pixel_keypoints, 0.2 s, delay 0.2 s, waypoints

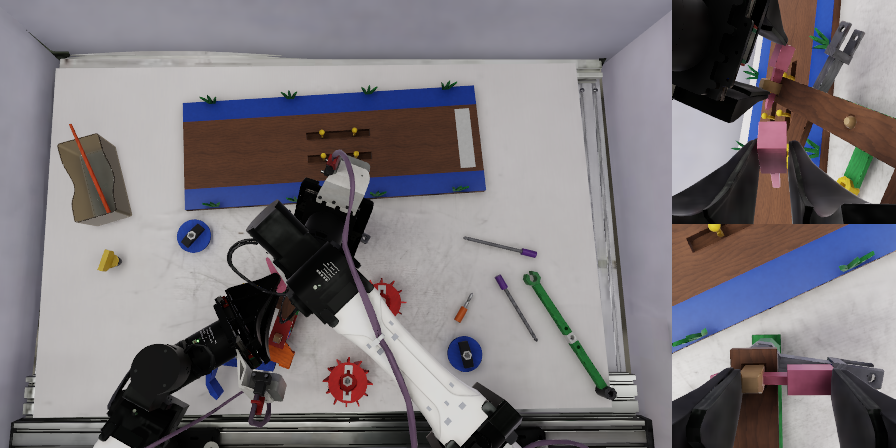R -3 -18 701, 24 -56 79, 94 34 -4, 51. L -90 97 639, 85 -46 24, 16 67 73, 14. Camera 841, 1 -13 -99

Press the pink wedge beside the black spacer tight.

R478549510481473509515492509 L368656502443600493439590508
